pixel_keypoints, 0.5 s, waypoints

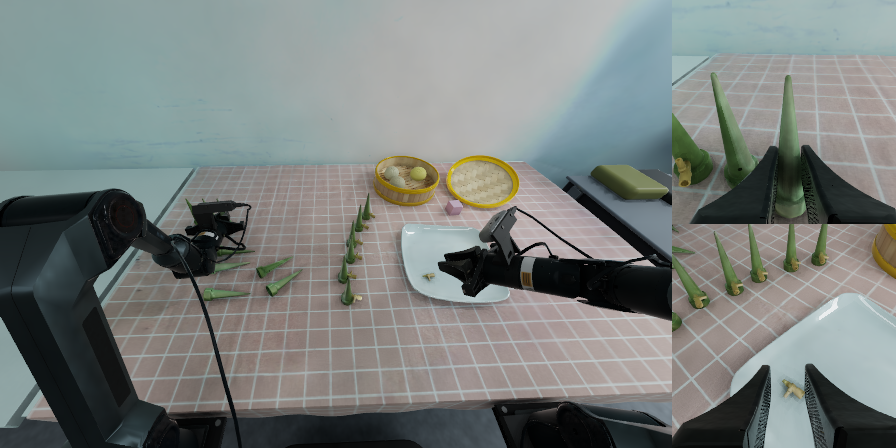R 243 83 493, -56 1 83, 71 -50 49, 23. L -334 -23 671, -16 -49 86, 99 -8 14, 15. Camera 515, 0 -69 -72

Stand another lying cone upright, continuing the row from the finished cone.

R677570500605567497616547503 L377515512392479502386480506
